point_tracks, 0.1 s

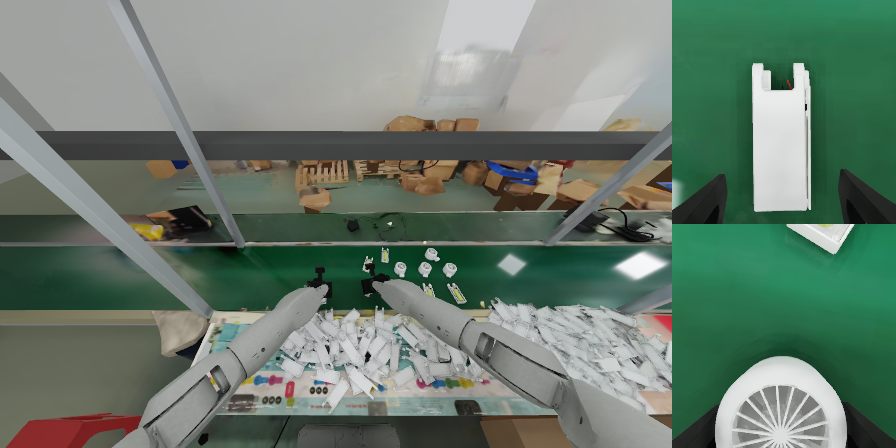R 174 319 969, -10 35 93, 98 -13 15, 59. L -70 322 906, 0 36 93, 100 -2 1, 59. Base. Camera 927, 0 -74 -67
0: (376.6, 284.7, 0.857)
1: (362.3, 287.2, 0.964)
2: (376.9, 284.5, 0.975)
10: (319.4, 290.0, 0.794)
11: (329.6, 290.5, 0.907)
12: (313.2, 290.9, 0.906)
base: (0.000, 0.000, 0.000)

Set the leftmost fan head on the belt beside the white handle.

0: (376.5, 284.7, 0.858)
1: (366.0, 286.2, 0.967)
2: (373.1, 284.9, 0.973)
10: (314.9, 289.8, 0.781)
11: (325.8, 289.8, 0.894)
12: (309.0, 290.1, 0.893)
base: (0.000, 0.000, 0.001)
